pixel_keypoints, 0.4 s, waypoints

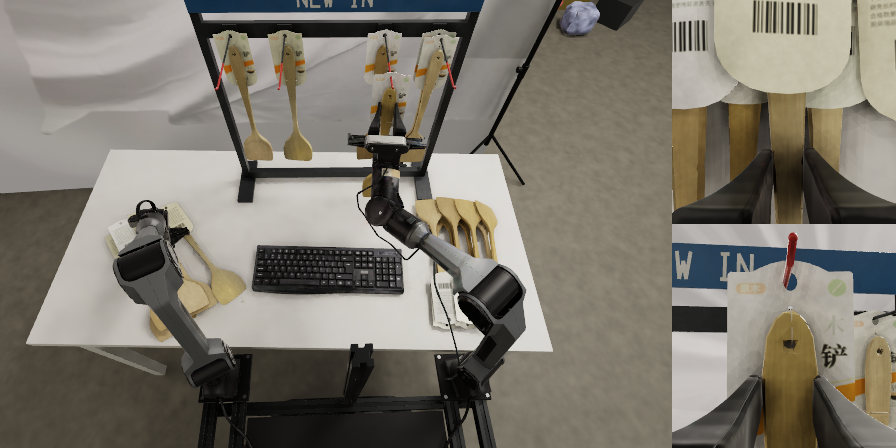R 112 -243 778, 6 -99 13, 100 6 -3, 27. L -518 79 1085, -32 40 86, 79 -39 48, 17. Camera 1016, 0 -51 -86

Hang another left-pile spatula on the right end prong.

R548378545545300544554301545 L323517500330538496324542504
